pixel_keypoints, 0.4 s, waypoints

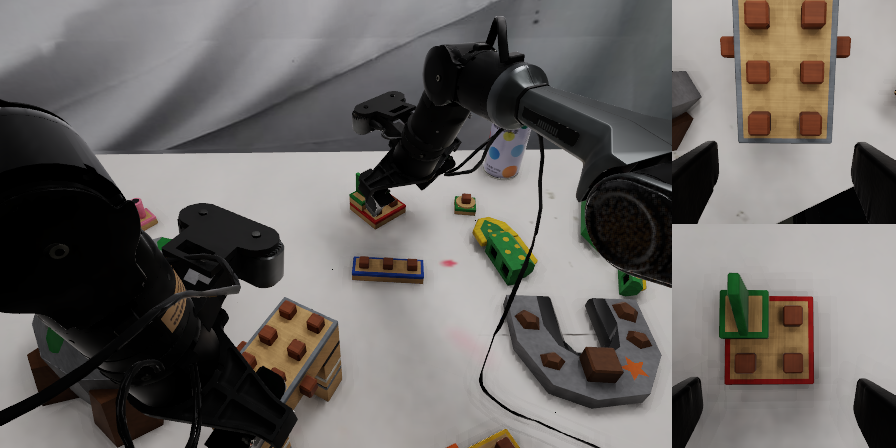R 90 -46 654, -15 50 85, 81 -44 40, 86. L -91 133 337, 11 63 77, 86 32 -39, 75. Camera 471, -5 -73 -68

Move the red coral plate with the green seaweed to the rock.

R585373498529477495585431500 L312655500428808502338722497
